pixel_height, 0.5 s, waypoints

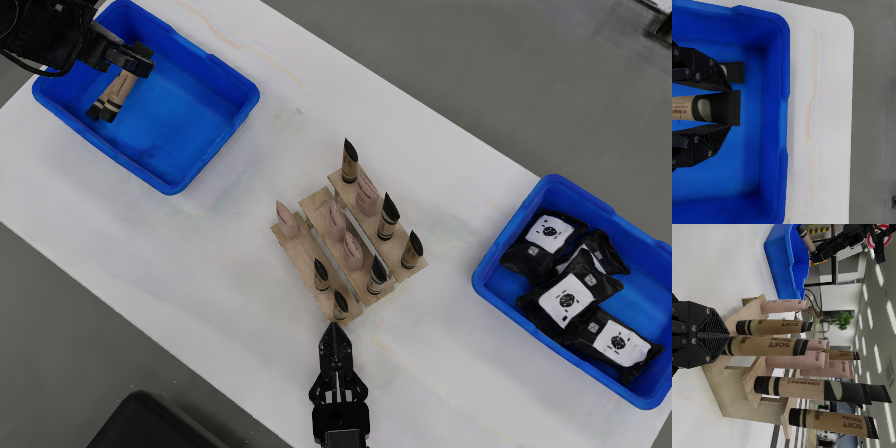R 2 970 130, -7 19 98, 100 0 7, 0. L -314 909 556, 23 92 32, 81 1 -59, 37. Camera 1027, 0 96 30, 100 0 0

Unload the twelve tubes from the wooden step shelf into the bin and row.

R334335049497500500500 L152085031499500501491
